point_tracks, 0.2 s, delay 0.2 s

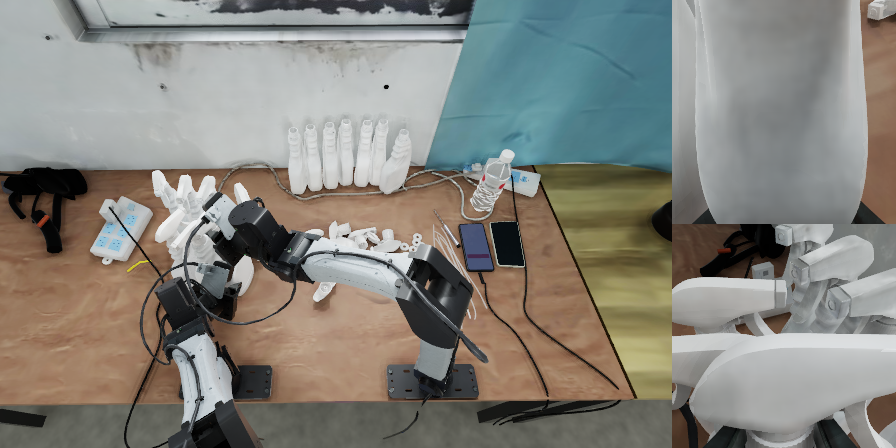R -256 12 777, -79 -20 58, 52 -72 46, 30. L -260 149 904, 22 -34 91, 96 24 -14, 37. Camera 899, 1 -55 -84
0: (252.6, 242.3, 0.708)
1: (207.4, 238.2, 0.766)
2: (222.9, 221.1, 0.789)
10: (204.2, 311.6, 0.794)
11: (241.4, 287.3, 0.899)
12: (220.4, 281.4, 0.908)

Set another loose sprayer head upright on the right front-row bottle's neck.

0: (256.5, 248.5, 0.732)
1: (216.9, 237.6, 0.796)
2: (223.1, 231.0, 0.805)
10: (204.2, 311.6, 0.794)
11: (234.6, 285.4, 0.902)
12: (227.1, 283.3, 0.905)
